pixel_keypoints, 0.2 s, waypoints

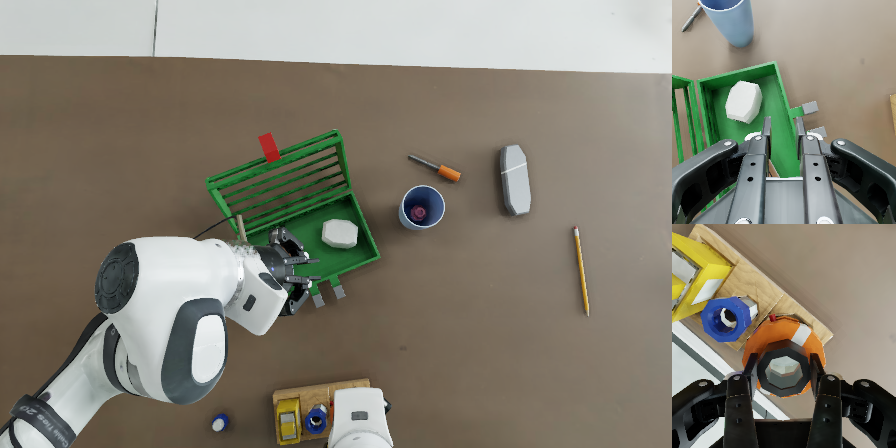R 26 329 735, -3 15 99, 69 -72 13, 46. L -41 77 721, 52 7 85, 12 98 -15, 24. Camera 875, 2 -15 -99

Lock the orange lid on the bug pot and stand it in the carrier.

R524826506513799509524782501 L428571500477590500474547501
